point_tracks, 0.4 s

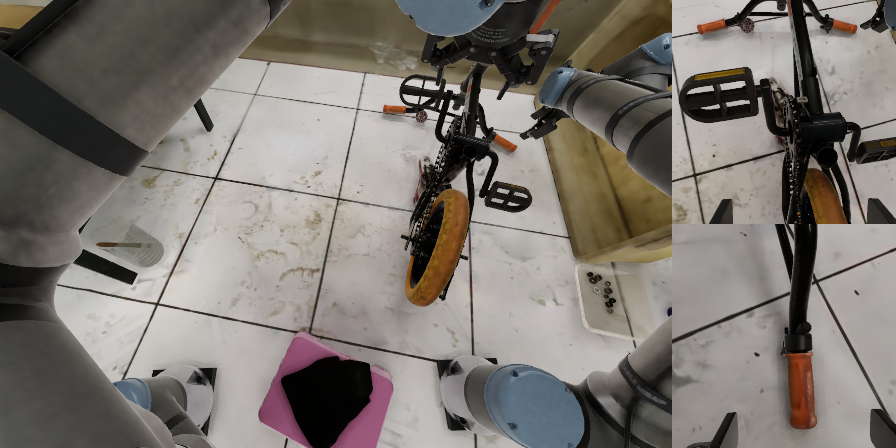R 586 -297 848, -25 16 95, 57 -77 28, 87. L 204 -209 425, 20 20 96, 89 36 -26, 88. Camera 741, 2 -44 -90
0: (568.2, 105.2, 0.734)
1: (520.1, 139.3, 0.833)
2: (533.4, 115.8, 0.863)
10: (496.9, 16.4, 0.309)
11: (505.7, 96.5, 0.411)
12: (434.3, 80.0, 0.439)

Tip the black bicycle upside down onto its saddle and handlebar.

done
